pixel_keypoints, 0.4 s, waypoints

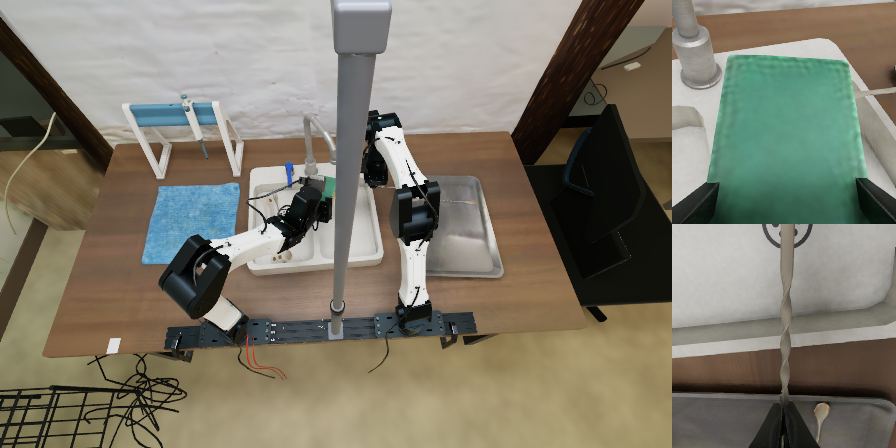R 116 -123 1016, 0 49 87, 3 -87 49, 4. L -43 -79 987, 30 -46 83, 95 18 -25, 57. Camera 999, 1 -48 -88

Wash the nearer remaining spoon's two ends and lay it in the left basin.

R542404501538444503538439499 L477495531497470533485467523
